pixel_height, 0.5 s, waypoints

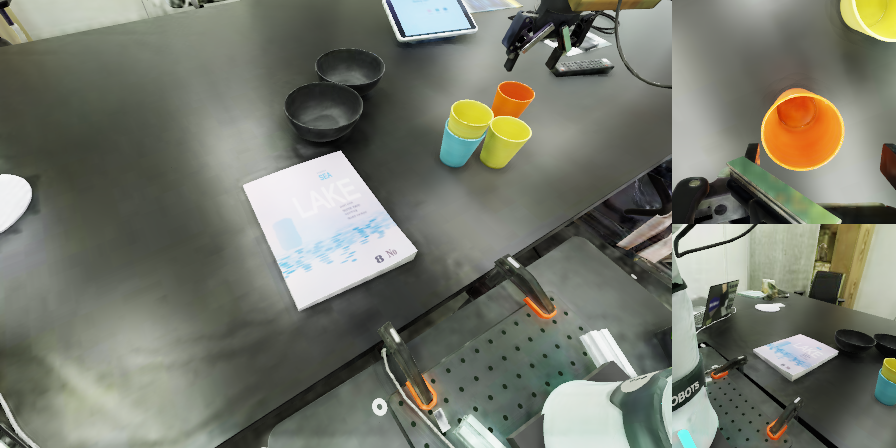R 403 345 649, 0 100 2, -99 0 -14, 88. Camera 483, 2 81 58, 100 -3 0

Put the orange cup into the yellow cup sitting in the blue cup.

R526073125497500500501
